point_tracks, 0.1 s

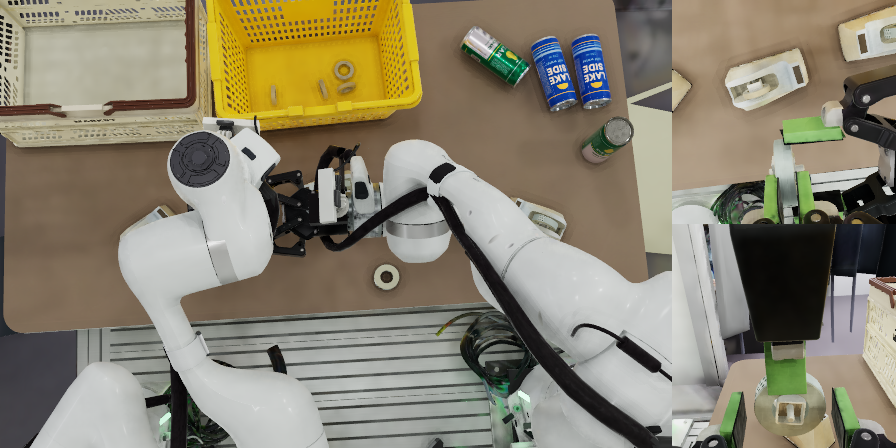R -146 -11 1227, -100 6 0, -5 -98 17, 59. L -156 -16 1198, -1 17 99, 100 -7 2, 11. Camera 1420, -1 -17 -99
0: (319.6, 213.1, 1.227)
1: (246.4, 241.4, 1.220)
2: (244.7, 193.3, 1.234)
10: (227.0, 198.8, 1.080)
11: (247.2, 213.4, 1.198)
12: (227.3, 214.7, 1.198)

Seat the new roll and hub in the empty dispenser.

0: (334.2, 212.1, 1.228)
1: (261.2, 240.3, 1.220)
2: (259.3, 192.7, 1.234)
10: (225.4, 199.6, 1.080)
11: (242.1, 214.3, 1.199)
12: (229.4, 215.0, 1.199)
